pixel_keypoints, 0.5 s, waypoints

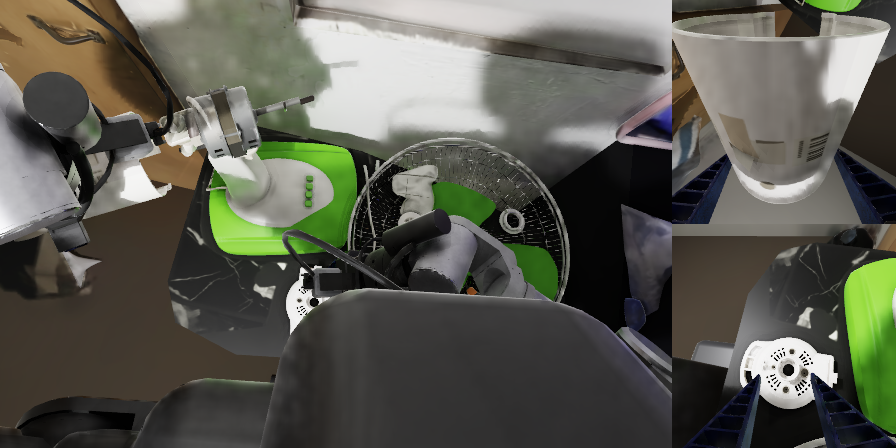R -25 131 813, -67 31 68, -11 -94 32, 51. L -335 -52 540, -35 -1 94, 34 93 14, 101. Camera 930, 0 -24 -97

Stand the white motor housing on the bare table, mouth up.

R534586500488639499484577501 L197480739271489695230432710
